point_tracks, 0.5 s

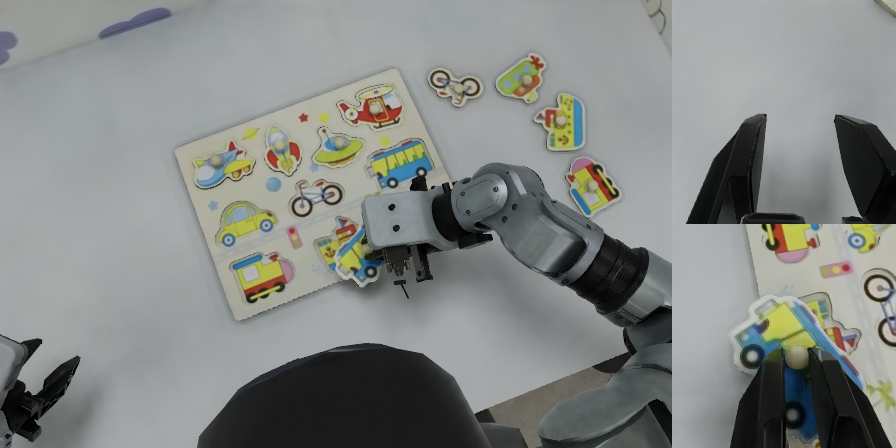R 40 26 669, -66 30 69, -16 -95 26, 12. L -287 134 616, 27 -41 87, 91 40 -10, 39. Camera 712, 0 -24 -97
0: (459.7, 213.2, 0.587)
1: (375.2, 261.3, 0.665)
2: (370.0, 233.5, 0.673)
10: (-43.6, 441.9, 0.512)
11: (78.5, 368.7, 0.613)
12: (28.0, 344.3, 0.619)

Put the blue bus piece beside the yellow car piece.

0: (564.3, 141.4, 0.604)
1: (464.1, 162.2, 0.692)
2: (467.6, 146.3, 0.697)
10: (-43.5, 441.7, 0.512)
11: (78.7, 368.7, 0.613)
12: (27.9, 344.2, 0.619)
